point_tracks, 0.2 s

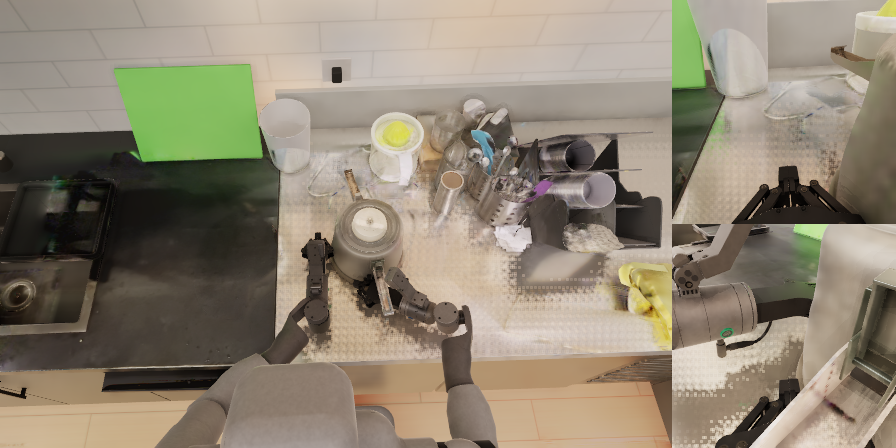R 53 160 1249, -85 -28 44, 47 -78 41, 0. L -50 32 1313, -1 -79 61, 100 -2 -2, 0. Camera 1222, -1 -47 -88
0: (396.4, 299.5, 1.196)
1: (354.1, 286.8, 1.245)
2: (357.5, 280.6, 1.253)
10: (317.4, 271.5, 1.240)
11: (321.7, 235.1, 1.313)
12: (314.7, 235.3, 1.314)

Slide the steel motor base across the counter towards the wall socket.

0: (402.3, 289.1, 1.194)
1: (360.4, 274.4, 1.243)
2: (364.0, 268.3, 1.251)
10: (329.3, 270.6, 1.231)
11: (335.7, 233.7, 1.301)
12: (328.6, 233.5, 1.302)
